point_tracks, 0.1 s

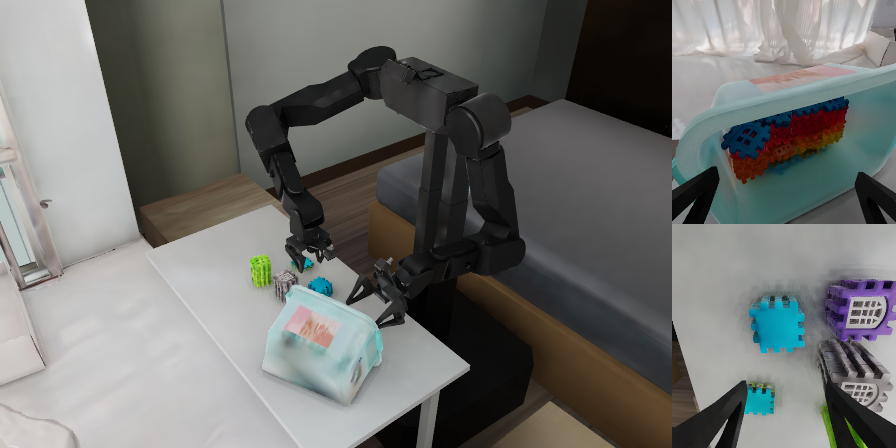R -71 108 1596, 2 82 57, -77 38 -51, 62. L 62 206 1368, -78 57 -25, -55 -46 70, 99. Camera 1081, 0 -83 -56
0: (307.5, 227.7, 1.527)
1: (321.6, 257.6, 1.617)
2: (297.6, 270.2, 1.575)
10: (402.0, 282.2, 1.397)
11: (348.3, 298.9, 1.409)
12: (378.4, 327.9, 1.326)

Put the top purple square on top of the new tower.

0: (303.3, 242.6, 1.483)
1: (317.3, 273.1, 1.573)
2: (292.1, 286.1, 1.529)
10: (402.0, 282.1, 1.397)
11: (348.3, 298.9, 1.409)
12: (378.3, 327.8, 1.326)
